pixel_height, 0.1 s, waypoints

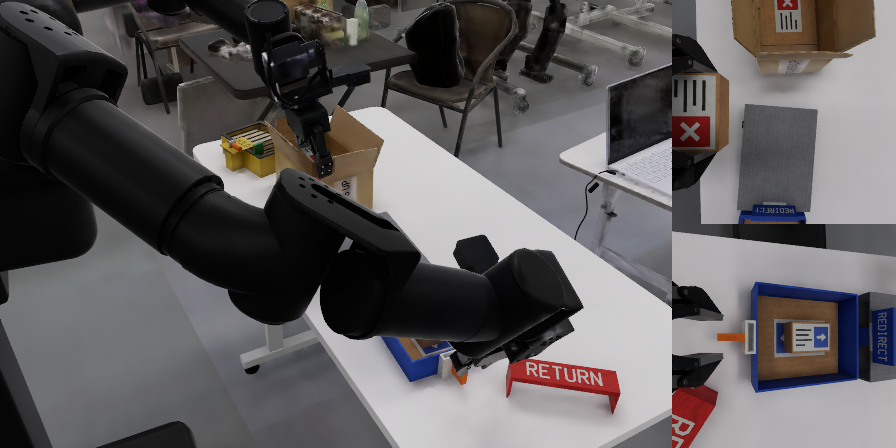R 199 688 651, -15 90 40, 93 0 37, 33. L -39 556 1022, 15 99 7, 43 0 -90, 66. Camera 761, 0 56 83, 100 0 0

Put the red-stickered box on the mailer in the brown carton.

R471361073500500500499 L317153208502503499482
